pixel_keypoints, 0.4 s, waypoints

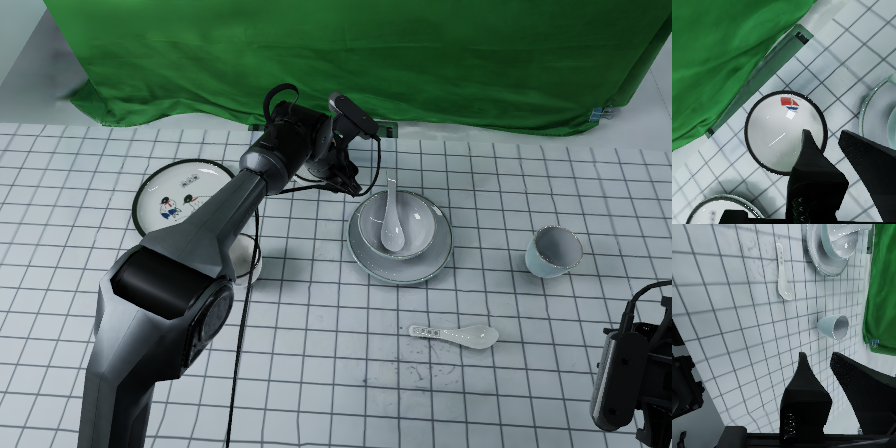R 317 145 503, -7 0 100, 20 -98 2, 34. L -2 -90 752, 18 12 98, 68 71 -21, 38. Camera 676, 0 -49 -87

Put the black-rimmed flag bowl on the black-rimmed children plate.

R865749501771728500781653501 L489406544506436543499425532
